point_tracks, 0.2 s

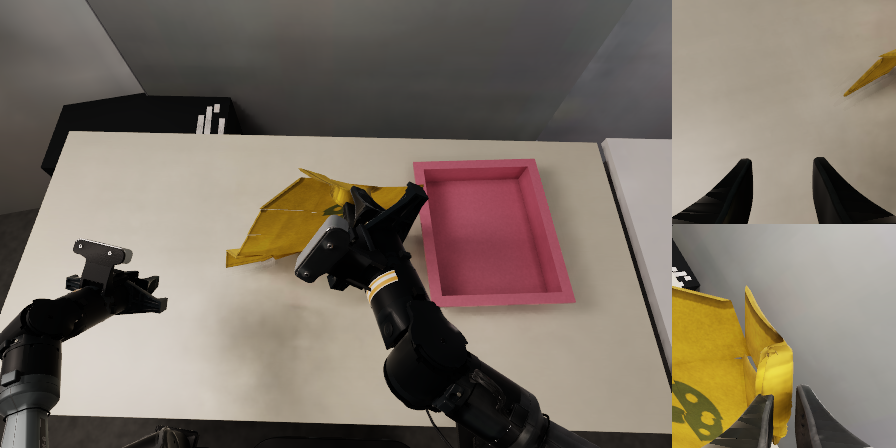R 25 -29 521, -23 -69 68, 55 -67 -50, 11. L -338 99 726, 15 -15 98, 97 22 -11, 33. Camera 887, 0 -43 -90
0: (386.5, 274.9, 0.439)
1: (349.2, 209.5, 0.529)
2: (363.5, 191.9, 0.513)
10: (93.9, 303.4, 0.609)
11: (156.9, 284.0, 0.723)
12: (129.4, 276.9, 0.729)

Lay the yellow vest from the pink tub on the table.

0: (383.9, 296.4, 0.440)
1: (347.6, 229.8, 0.531)
2: (356.0, 218.4, 0.522)
10: (93.9, 303.4, 0.609)
11: (156.9, 284.0, 0.723)
12: (129.5, 276.9, 0.729)
